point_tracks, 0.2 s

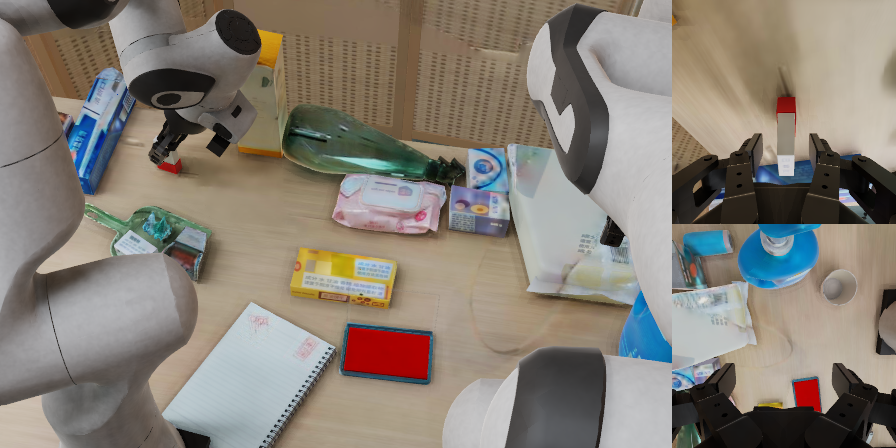R 312 -17 941, -1 64 77, -27 74 -61, 85. L -274 -126 1352, -45 38 81, -40 72 -56, 42. Camera 1041, 0 -62 -79
0: (644.8, 132.6, 0.849)
1: (616.3, 176.3, 0.974)
2: (610.3, 244.6, 0.909)
10: (189.4, 109.8, 1.255)
11: (156.4, 159.1, 1.334)
12: (176.1, 133.5, 1.369)

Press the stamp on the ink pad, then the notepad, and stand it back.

10: (187.2, 100.2, 1.239)
11: (153.2, 151.6, 1.317)
12: (174.7, 124.2, 1.355)
